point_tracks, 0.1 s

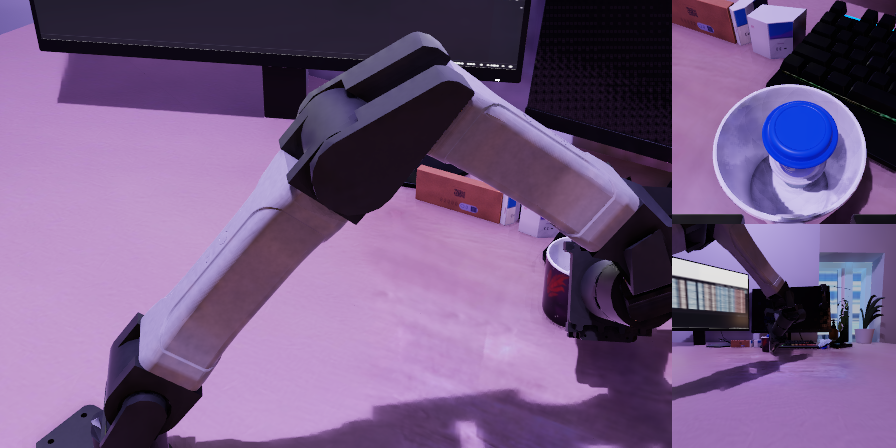R 263 109 914, 3 3 100, 100 5 -3, 12. Camera 611, 0 -84 -54
0: (617.4, 338.7, 0.794)
1: (569.0, 325.7, 0.914)
2: (599.5, 327.5, 0.913)

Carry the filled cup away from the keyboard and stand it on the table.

0: (606.8, 318.1, 0.783)
1: (566.2, 307.8, 0.903)
2: (585.5, 309.1, 0.902)
